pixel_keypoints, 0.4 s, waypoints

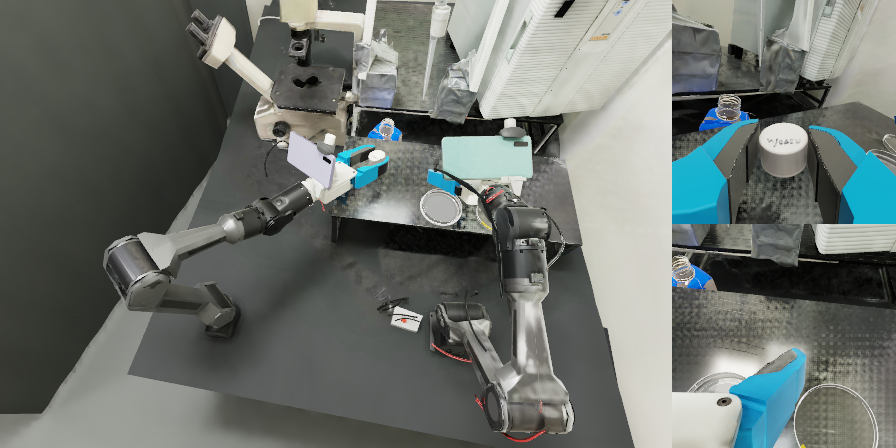R 277 -109 812, 3 -37 93, 100 5 -1, 109. L 104 -164 860, 75 -49 44, 66 51 -55, 40. Camera 907, 2 -47 -88

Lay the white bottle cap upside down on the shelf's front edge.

R623432536579411526629410533 L486458465534429457520420464
